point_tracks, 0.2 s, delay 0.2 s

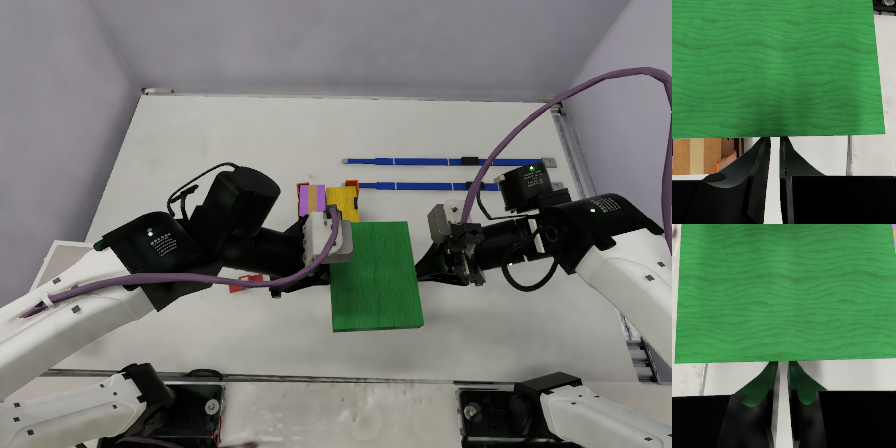R 130 74 544, -87 28 41, -6 -88 46, 8. L -16 79 533, 80 25 55, 5 88 -48, 6. Camera 706, -1 -45 -89
0: (502.9, 253.3, 0.495)
1: (421.8, 280.9, 0.538)
2: (418.7, 263.9, 0.551)
10: (251.4, 260.7, 0.467)
11: (325.5, 284.4, 0.527)
12: (324.9, 268.1, 0.539)

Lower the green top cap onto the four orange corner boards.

0: (459.7, 199.5, 0.534)
1: (384.6, 228.2, 0.553)
2: (381.2, 213.4, 0.566)
10: (240.2, 201.6, 0.500)
11: (310.3, 236.8, 0.553)
12: (311.2, 222.9, 0.567)
